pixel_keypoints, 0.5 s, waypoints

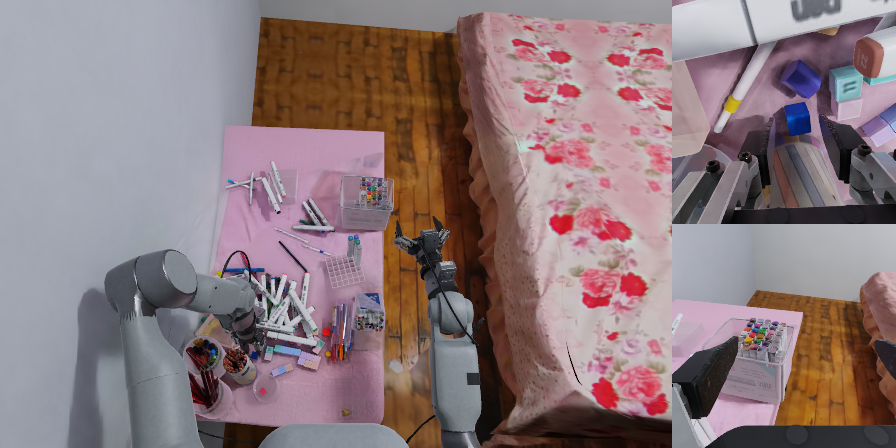R 217 -15 1205, -13 -72 68, 99 -13 6, 100. L -242 379 1285, 2 70 71, 95 21 -22, 34. Camera 1336, 0 -47 -88

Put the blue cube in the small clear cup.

L412663504422695506415693501
